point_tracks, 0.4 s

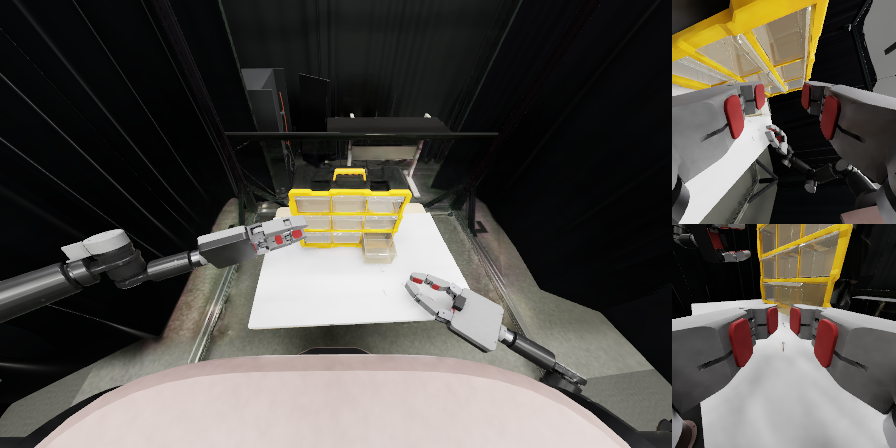R 261 199 667, -78 -42 46, 63 -58 52, 24. L -104 11 589, 89 -27 36, 21 -45 -87, 61. Base. Camera 689, 0 -66 -75
0: (445.0, 300.8, 0.612)
1: (406.9, 284.7, 0.656)
2: (412.1, 275.7, 0.679)
10: (263.4, 239.1, 0.546)
11: (303.7, 221.7, 0.554)
12: (302.2, 232.9, 0.624)
base: (0.000, 0.000, 0.000)

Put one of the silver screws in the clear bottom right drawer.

0: (444.7, 301.3, 0.615)
1: (406.8, 285.4, 0.659)
2: (412.1, 276.2, 0.682)
10: (263.8, 239.6, 0.548)
11: (303.9, 222.2, 0.556)
12: (302.4, 233.3, 0.626)
